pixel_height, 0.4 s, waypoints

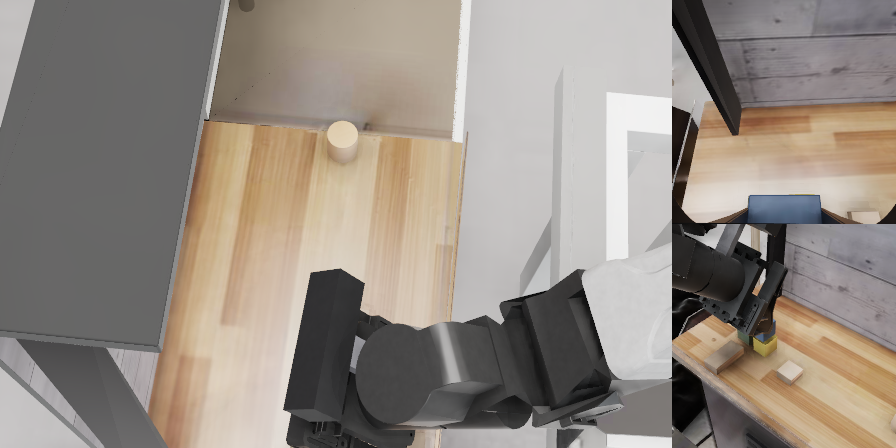R -8 772 183, -76 64 13, 18 0 98, 56. Camera 831, 0 92 40, 100 0 0

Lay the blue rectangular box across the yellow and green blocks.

R324411054500500499490
